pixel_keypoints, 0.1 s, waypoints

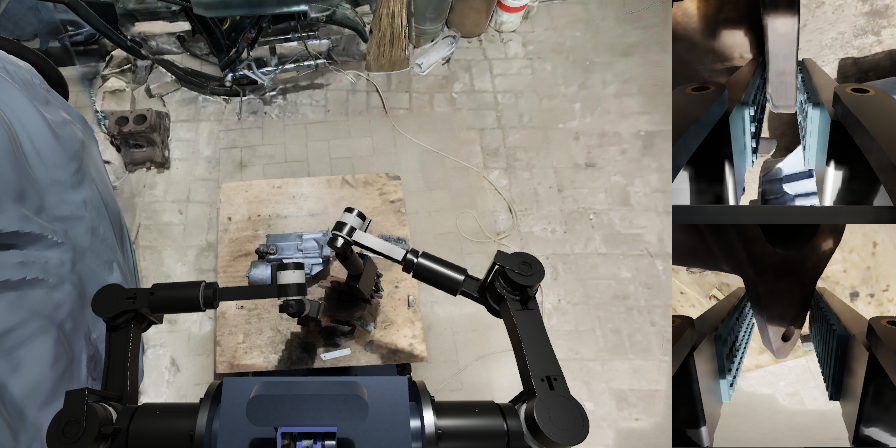R 126 215 1254, 34 47 81, 34 -87 36, 29. L -74 236 1200, 5 17 98, -98 -19 8, 15. Camera 1346, -2 -37 -93

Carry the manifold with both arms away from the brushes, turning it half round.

R529593494537620498540611489 L465619502468616501475620502
